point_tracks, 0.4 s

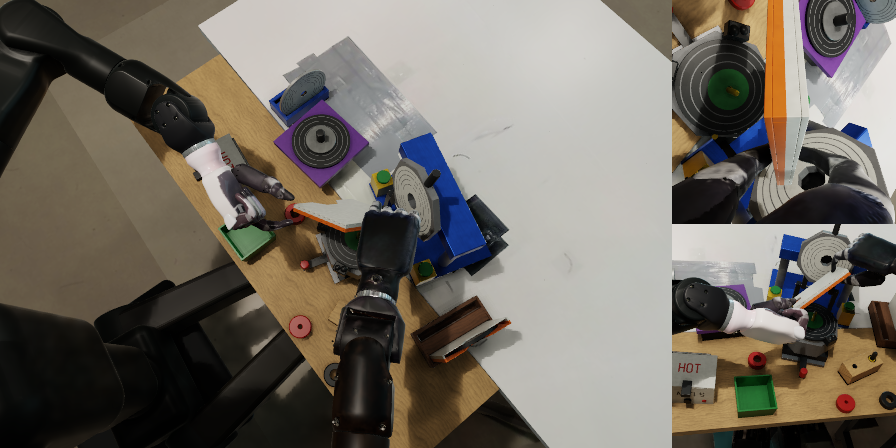R 66 -6 727, -3 -29 96, 11 -95 -28, 12, tips -19 89 179, -20 123 189, -27 87 128, -44 92 126, -64 97 121. L -75 -24 736, 99 11 -2, -10 96 27, 32, tips -2 101 164, -4 156 169, 13 111 115, 30 104 112, 46 110 111. Camera 917, -1 -27 -96
0: (387.6, 244.9, 0.612)
1: (376.0, 229.4, 0.731)
2: (378.7, 210.4, 0.722)
3: (-0.019, 0.089, 0.179)
4: (-0.020, 0.123, 0.189)
5: (-0.027, 0.087, 0.128)
6: (-0.044, 0.092, 0.126)
7: (-0.064, 0.097, 0.121)
10: (215.6, 201.1, 0.738)
11: (288.1, 224.5, 0.743)
12: (290.4, 193.5, 0.729)
13: (-0.002, 0.101, 0.164)
14: (-0.004, 0.156, 0.169)
15: (0.013, 0.111, 0.115)
16: (0.030, 0.104, 0.112)
17: (0.046, 0.110, 0.111)

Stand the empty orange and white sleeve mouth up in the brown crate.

0: (384.0, 242.8, 0.617)
1: (372.6, 224.1, 0.734)
2: (374.4, 212.2, 0.728)
4: (-0.020, 0.122, 0.189)
10: (215.6, 201.1, 0.738)
11: (288.0, 226.0, 0.743)
12: (290.6, 192.0, 0.728)
14: (-0.004, 0.155, 0.169)
